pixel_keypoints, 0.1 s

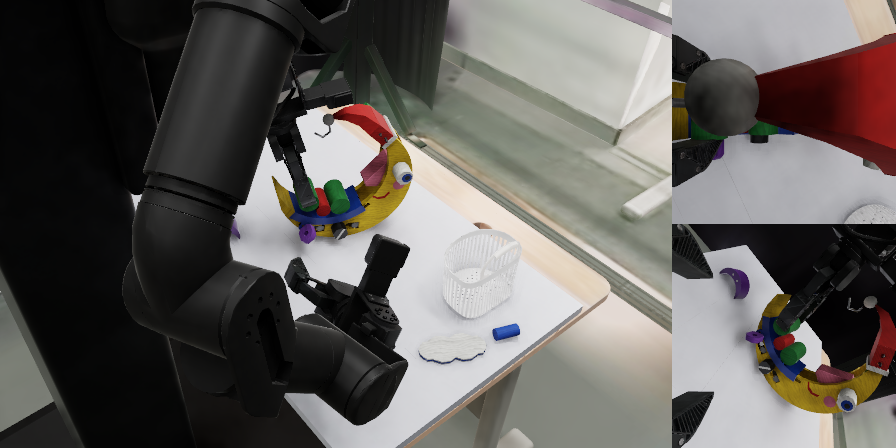R -10 74 1096, -24 -33 91, 89 31 35, 107. L -54 -57 1235, 24 67 70, 25 66 -71, 56. Camera 898, 0 -73 -68

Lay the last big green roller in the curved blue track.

R513620500456552499530587501 L450380503471465515467447491
